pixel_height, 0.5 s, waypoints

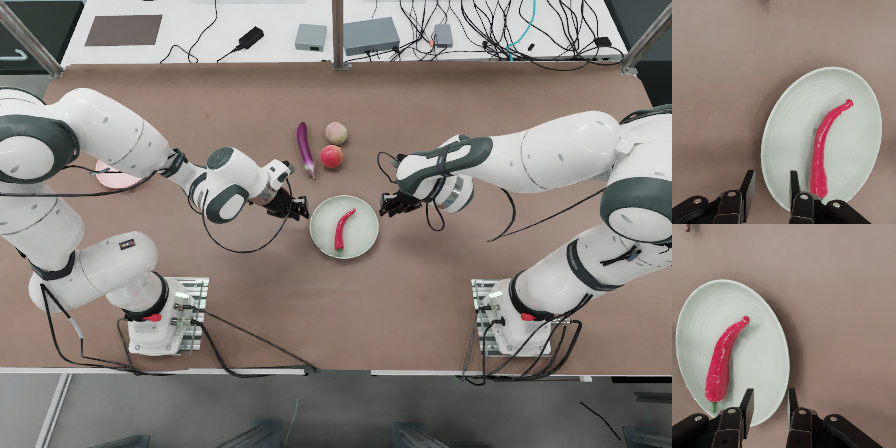R 138 1017 482, -46 89 -5, 88 46 9, 32. L -125 1019 474, 46 89 1, 89 -46 -1, 32. Camera 1127, -2 92 40, 100 2 0

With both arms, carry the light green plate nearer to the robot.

R386212110501500500500 L302216108499501499499
